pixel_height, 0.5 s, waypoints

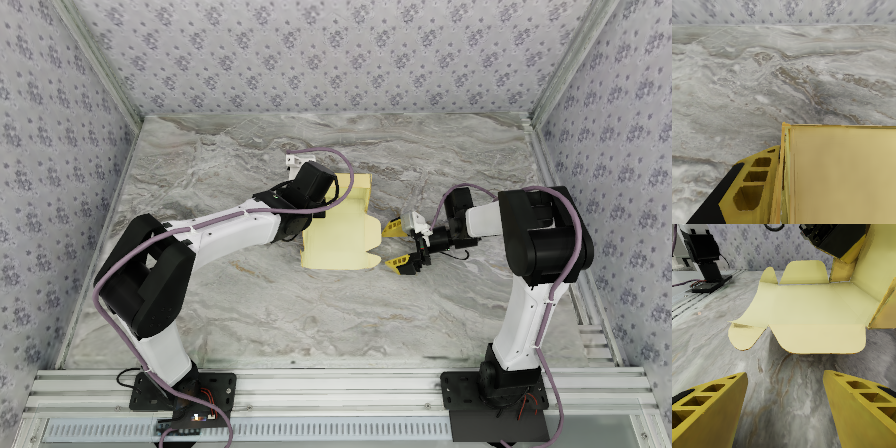R 114 817 411, -95 30 -4, -4 1 100, 68. L -80 749 515, -2 68 73, 100 2 1, 5. Camera 855, -1 86 50, 100 1 0

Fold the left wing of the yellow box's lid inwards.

R381241072501499502501 L304194106499499499495
